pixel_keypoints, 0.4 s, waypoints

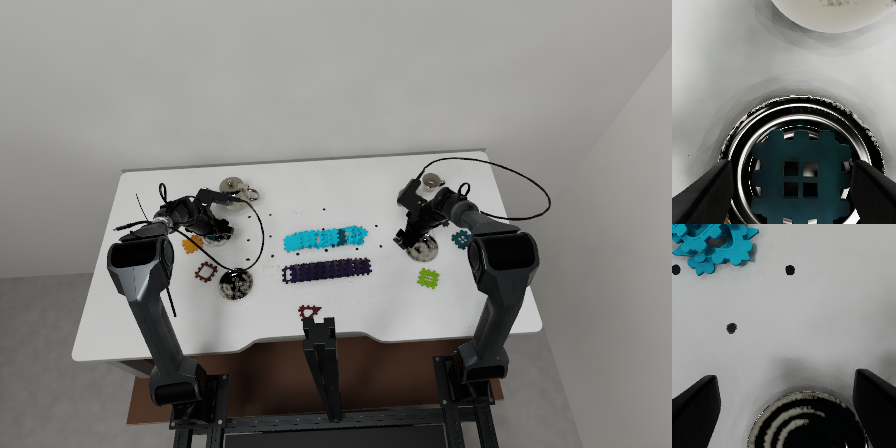R 188 17 1099, -33 27 90, 58 -70 42, 72. L -353 18 1171, 9 23 97, 97 21 -14, 66. Camera 1024, -2 -52 -86

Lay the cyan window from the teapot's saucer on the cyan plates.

R644503502606522514631498502 L363495501395517500365506502
